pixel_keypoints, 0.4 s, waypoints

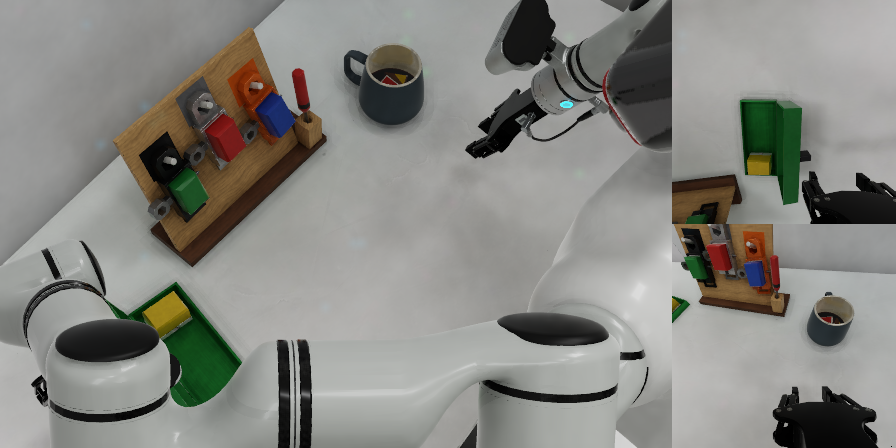R 188 -111 1195, -42 28 86, 46 -75 47, 35. L -275 162 1007, -19 30 94, -77 55 -33, 58. Camera 1079, 0 -50 -87

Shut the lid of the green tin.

R703315500637395499656345501 L224717502205775503266709502
